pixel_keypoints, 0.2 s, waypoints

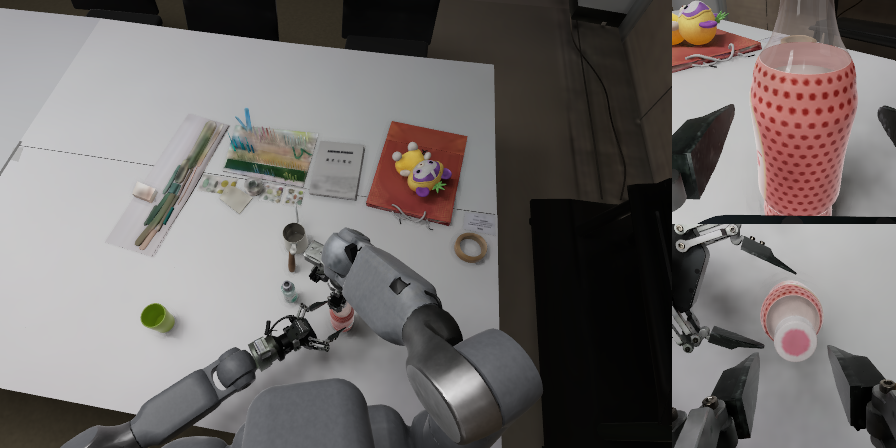R 17 193 1026, -1 45 89, 48 -78 40, 46. L 1 250 1122, 84 -38 38, 53 75 -40, 87. Camera 1238, -2 -46 -89

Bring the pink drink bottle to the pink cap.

R509591499500631498515594501 L462667499511661497489609500
